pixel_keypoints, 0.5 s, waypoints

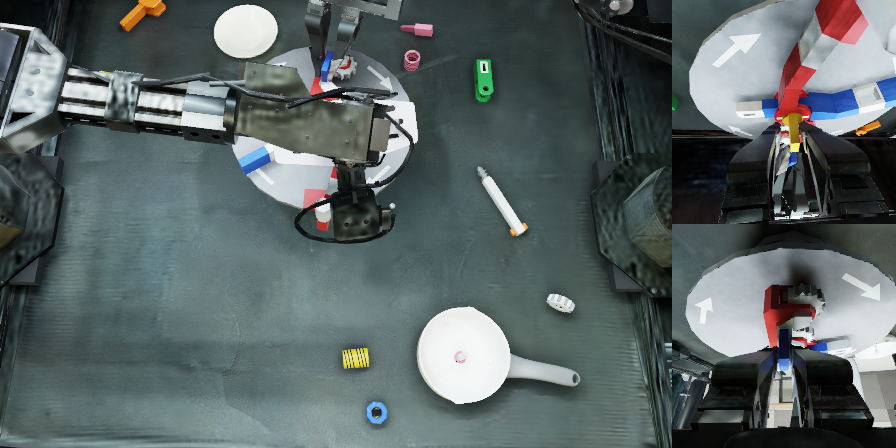R -13 -191 722, -17 81 55, 96 26 -9, 8. L 1 -122 701, -7 -17 98, -99 16 -4, 16. Camera 776, 0 -33 -95

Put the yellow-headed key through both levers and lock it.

R507131500482269500498275500 L510345410487349426515343426
